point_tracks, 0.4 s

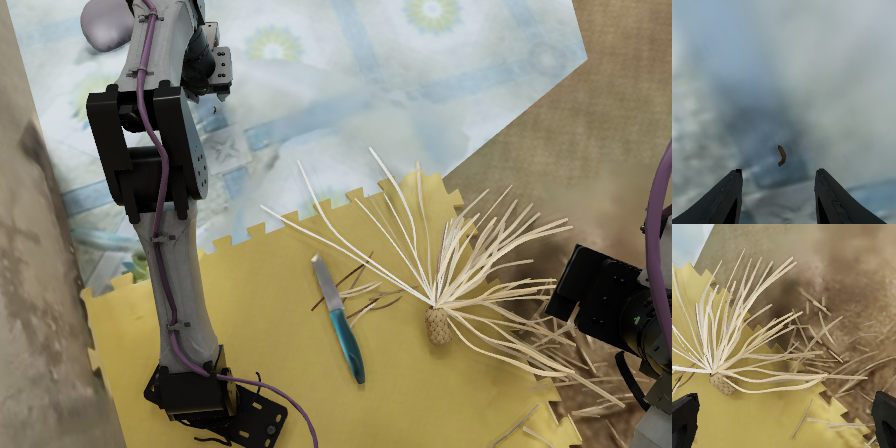R 275 69 508, 20 -10 98, 91 38 -14, 90. L -217 -219 891, -2 28 96, 100 -8 4, 39. Camera 805, 0 -33 -94
0: (670.8, 332.7, 0.391)
1: (563.0, 272.7, 0.516)
2: (674.2, 318.1, 0.500)
10: (191.7, 54.0, 0.776)
11: (226.6, 94.5, 0.892)
12: (191.8, 96.9, 0.890)

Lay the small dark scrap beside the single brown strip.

0: (670.7, 332.7, 0.391)
1: (562.9, 272.7, 0.516)
2: (674.1, 318.1, 0.500)
10: (186.4, 48.8, 0.766)
11: (223.9, 90.0, 0.882)
12: (188.1, 92.2, 0.881)
